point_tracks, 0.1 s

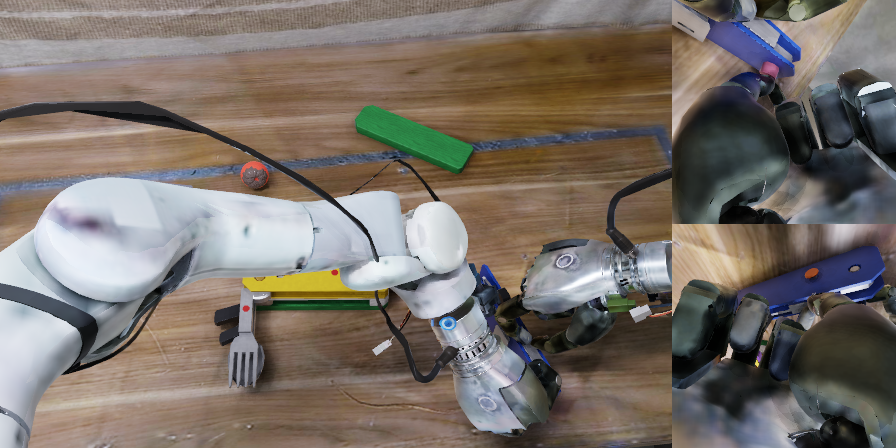R 233 146 900, -16 71 68, 79 51 -35, 0, tips -3 -155 237, -5 -159 236, 5 -144 145, 30 -140 147, 46 -147 132. L 224 207 898, 62 9 78, 37 84 -39, 0, tips -37 163 223, -40 169 226, -22 150 141, 1 149 140, 15 160 128. Camera 881, 0 -57 -82
0: (564.6, 279.0, 0.818)
1: (520.9, 339.9, 0.903)
2: (535.4, 349.2, 0.896)
3: (-0.003, -0.155, 0.237)
4: (-0.005, -0.159, 0.236)
5: (0.005, -0.144, 0.145)
6: (0.030, -0.140, 0.147)
7: (0.046, -0.147, 0.132)
10: (473.8, 405.1, 0.804)
11: (524.7, 402.3, 0.894)
12: (516.9, 386.9, 0.902)
13: (-0.037, 0.163, 0.223)
14: (-0.040, 0.169, 0.226)
15: (-0.022, 0.150, 0.141)
16: (0.001, 0.149, 0.140)
17: (0.015, 0.160, 0.128)

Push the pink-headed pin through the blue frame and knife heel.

0: (563.7, 282.3, 0.820)
1: (520.9, 343.6, 0.905)
2: (535.4, 352.8, 0.898)
10: (477.1, 402.3, 0.805)
11: (527.3, 399.2, 0.895)
12: (519.5, 383.8, 0.903)
13: (-0.038, 0.162, 0.223)
